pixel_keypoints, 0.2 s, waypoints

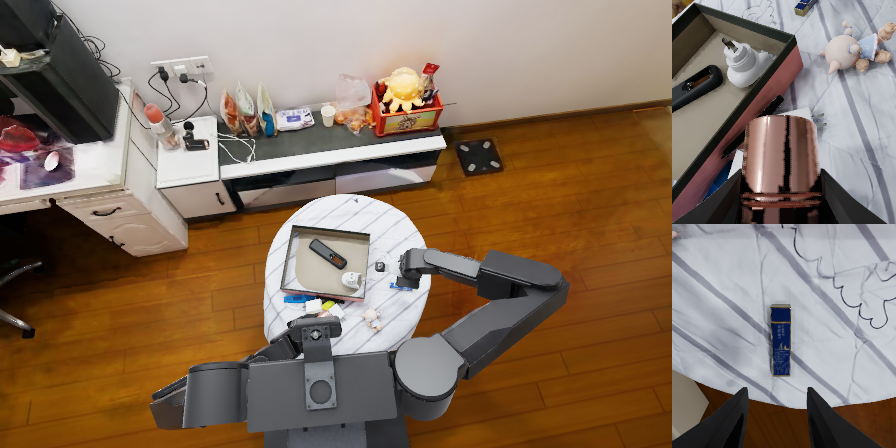R 225 183 1170, 0 43 90, 15 -89 43, 37. L -53 305 1108, 56 -23 80, 49 87 -9, 46. Camera 1238, -1 -43 -90

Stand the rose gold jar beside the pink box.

R575565500567593502569572498 L452656503478639507476629503
